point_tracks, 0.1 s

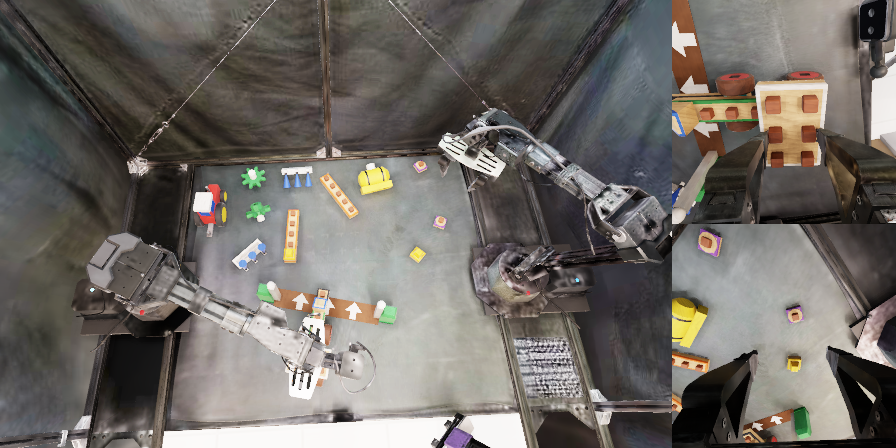R 304 -110 970, -1 42 91, 81 54 -24, 64. L -62 302 863, 1 42 91, -15 90 -41, 45. Camera 1033, 0 -42 -91
0: (473.6, 151.6, 0.861)
1: (443.3, 171.4, 0.981)
2: (472.9, 188.6, 0.960)
10: (303.2, 353.6, 0.754)
11: (305.4, 375.5, 0.850)
12: (310.8, 344.9, 0.877)

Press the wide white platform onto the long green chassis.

0: (473.6, 151.5, 0.861)
1: (443.0, 171.2, 0.980)
2: (473.0, 188.6, 0.960)
10: (304.3, 357.5, 0.766)
11: (308.0, 367.8, 0.871)
12: (309.7, 358.5, 0.879)
